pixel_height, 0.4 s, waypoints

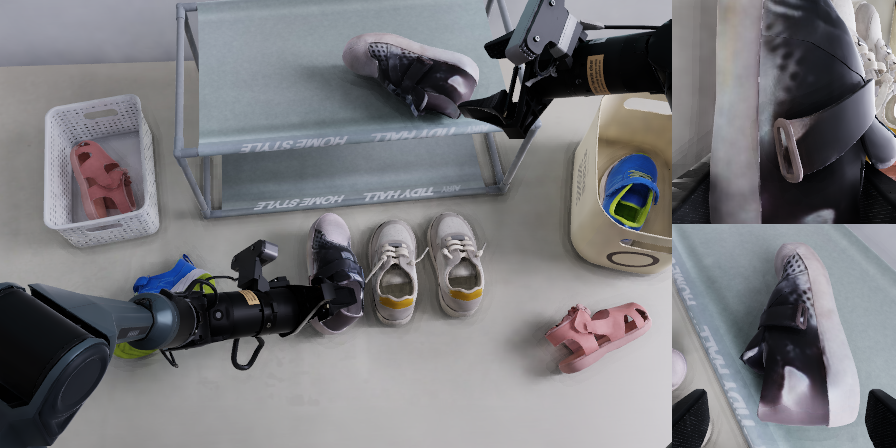R 175 574 462, -67 63 40, 43 -11 90, 84. L -10 804 257, 74 61 29, 63 -78 4, 66. Camera 855, 0 90 43, 100 0 0

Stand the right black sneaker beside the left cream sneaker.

R485078281500500500516 L330303052501500500522
